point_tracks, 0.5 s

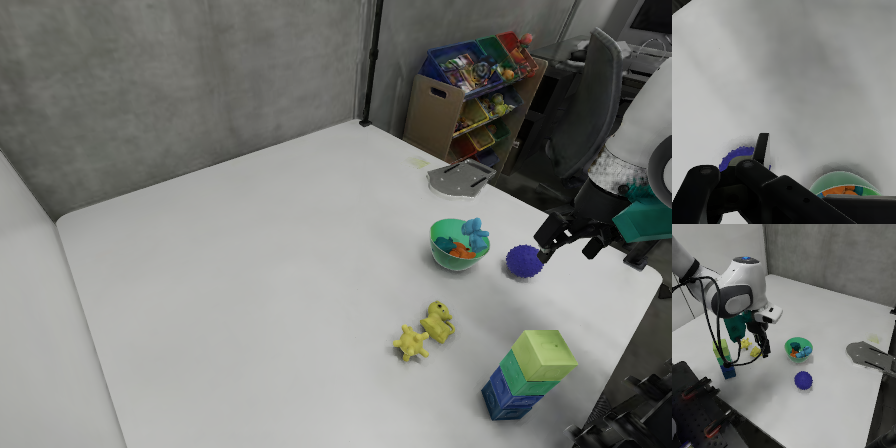R 412 62 594, -3 74 68, -99 7 -12, 88. Camera 655, 4 -75 -67
0: (601.8, 207.3, 0.513)
1: (590.5, 256.1, 0.600)
2: (536.1, 260.8, 0.588)

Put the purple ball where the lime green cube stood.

0: (581.4, 198.0, 0.590)
1: (573.6, 242.5, 0.677)
2: (526.5, 247.7, 0.661)
